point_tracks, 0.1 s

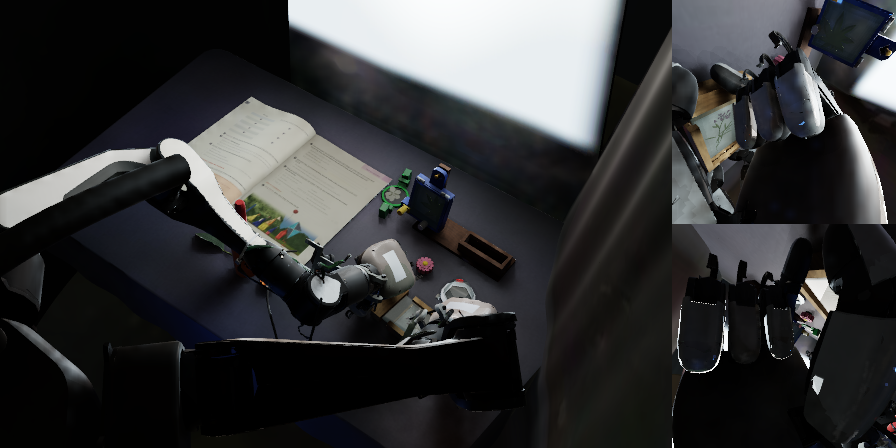R 203 230 1224, -13 51 85, -63 62 -47, 15, tips 22 88 73, 24 48 79, 9 71 10, 26 66 -2, 39 65 -17. L 65 130 1300, 13 71 69, 75 -53 40, 14, tips 37 -83 74, 36 -39 78, 25 -66 19, 40 -65 2, 52 -63 -12. Camera 1119, 0 -62 -79
0: (478.4, 333.8, 1.122)
1: (462.6, 354.0, 1.232)
2: (451.3, 368.6, 1.216)
3: (0.022, 0.088, 0.073)
4: (0.024, 0.048, 0.079)
5: (0.009, 0.071, 0.010)
6: (0.026, 0.066, -0.002)
7: (0.039, 0.065, -0.017)
10: (365.8, 251.2, 1.217)
11: (379.5, 291.8, 1.307)
12: (365.6, 302.6, 1.293)
13: (0.037, -0.083, 0.074)
14: (0.036, -0.039, 0.078)
15: (0.025, -0.066, 0.019)
16: (0.040, -0.065, 0.002)
17: (0.052, -0.063, -0.012)

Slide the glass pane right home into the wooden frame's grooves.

0: (480.3, 337.5, 1.121)
1: (463.4, 357.9, 1.230)
2: (452.4, 371.0, 1.215)
10: (364.1, 249.3, 1.222)
11: (378.1, 290.1, 1.311)
12: (365.6, 300.6, 1.298)
